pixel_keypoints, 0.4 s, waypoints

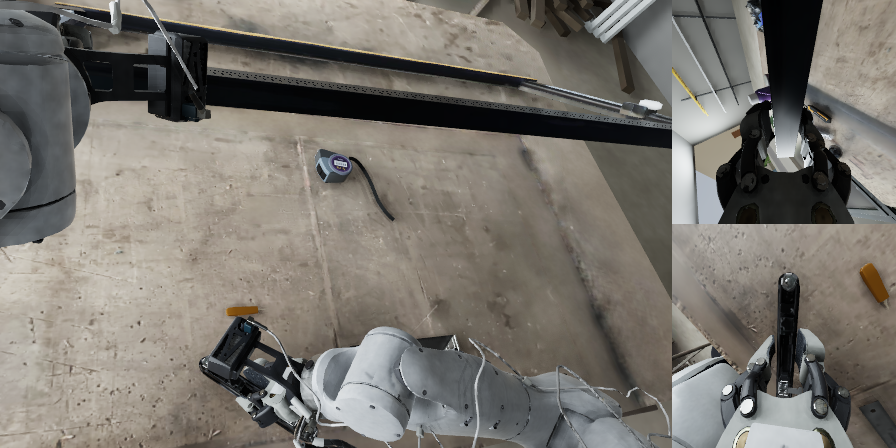R -124 238 670, -73 27 63, 37 -63 69, 28. L -254 -141 433, -34 -39 86, -13 92 36, 33. Camera 731, 33 -51 -79

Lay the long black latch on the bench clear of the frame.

R474752515413766528420748498 L195295497224285484222252512
